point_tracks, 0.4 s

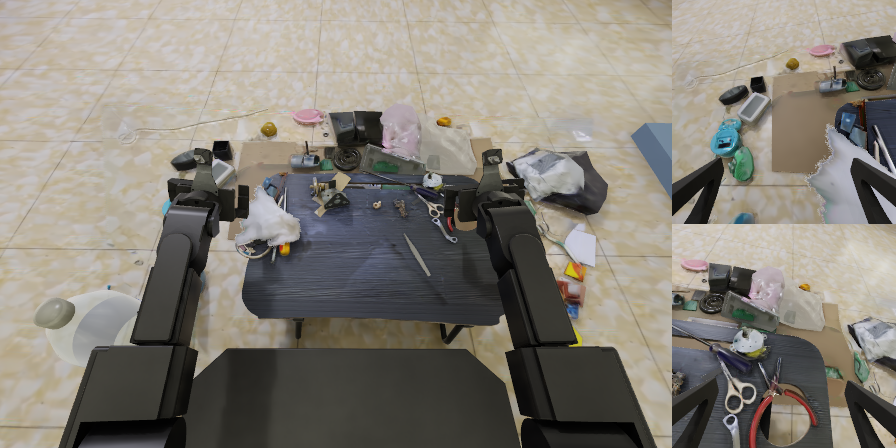R 293 -78 639, 8 -46 88, 99 -9 -14, 99. L -252 -78 640, -10 -46 88, 99 8 15, 99. Base. Camera 633, 0 -50 -86
0: (494.4, 211.8, 0.533)
1: (443.9, 190.8, 0.648)
2: (502.4, 184.6, 0.631)
10: (201.1, 211.3, 0.533)
11: (246.8, 190.5, 0.648)
12: (188.6, 184.9, 0.631)
base: (0.000, 0.000, 0.000)

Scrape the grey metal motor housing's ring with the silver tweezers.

0: (492.0, 218.6, 0.531)
1: (442.6, 197.0, 0.643)
2: (494.1, 190.5, 0.632)
10: (210.8, 212.2, 0.535)
11: (259.7, 195.6, 0.644)
12: (211.8, 184.6, 0.641)
